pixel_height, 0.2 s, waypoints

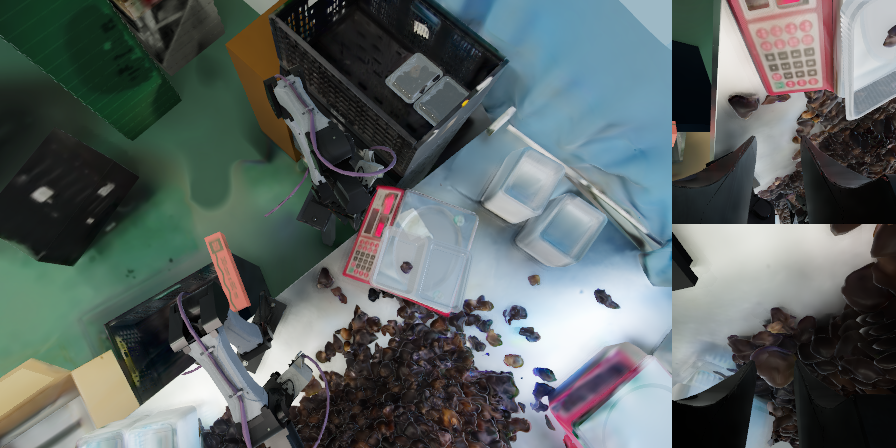R -180 965 -247, -10 100 -2, 75 6 -66, 28. L 41 863 210, 34 91 -24, 75 -42 -52, 32. Camera 1058, 0 97 23, 100 0 0

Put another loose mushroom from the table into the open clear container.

R267412111493500497498 L352222195500500500499
